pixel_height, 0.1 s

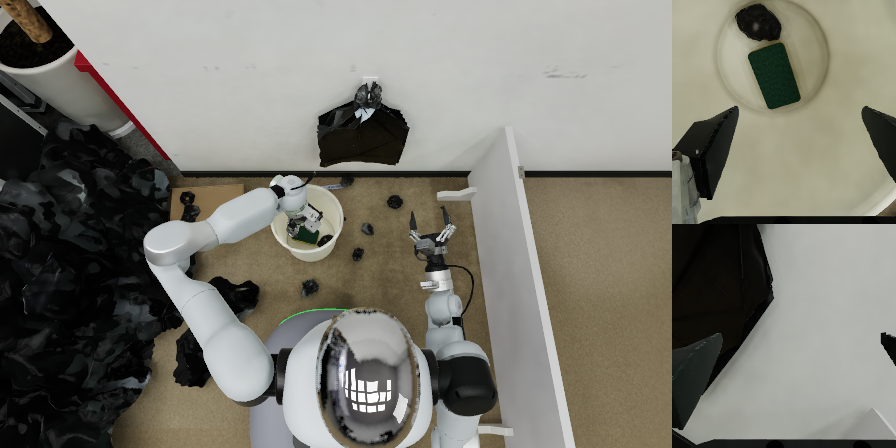R 277 1088 425, -13 -20 97, 79 -61 -2, 100. L -117 1292 434, 4 100 1, -58 3 -81, 82. Camera 1557, 0 95 33, 100 0 0

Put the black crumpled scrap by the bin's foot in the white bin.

L305232300501519497506
